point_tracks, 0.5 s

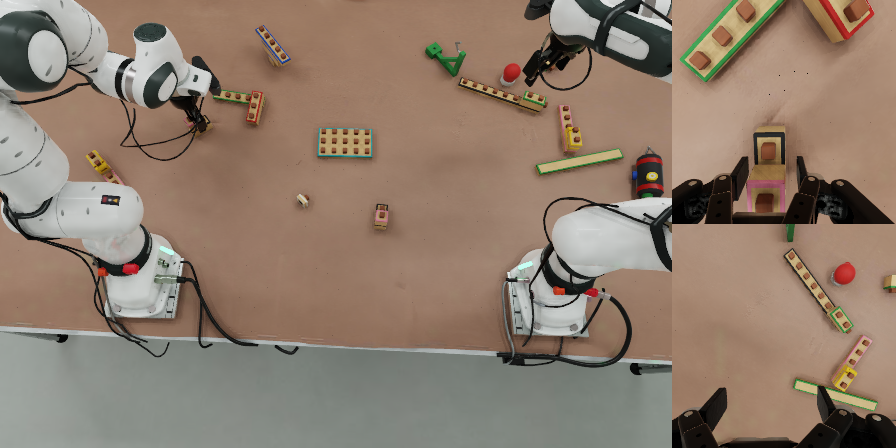R 482 -343 1024, 0 36 93, 87 -46 17, 89. L -406 -297 1291, 0 35 94, 58 76 -29, 52. Camera 1138, -1 -36 -93
0: (568.4, 37.6, 0.912)
1: (524.5, 85.9, 1.014)
2: (561.5, 67.2, 1.033)
10: (184.2, 97.5, 1.179)
11: (203.5, 131.4, 1.281)
12: (191.5, 114.4, 1.301)

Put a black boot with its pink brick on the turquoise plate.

0: (568.4, 37.5, 0.911)
1: (524.5, 85.9, 1.014)
2: (561.6, 67.1, 1.033)
10: (184.9, 97.7, 1.185)
11: (200.7, 126.7, 1.293)
12: (195.3, 119.3, 1.302)
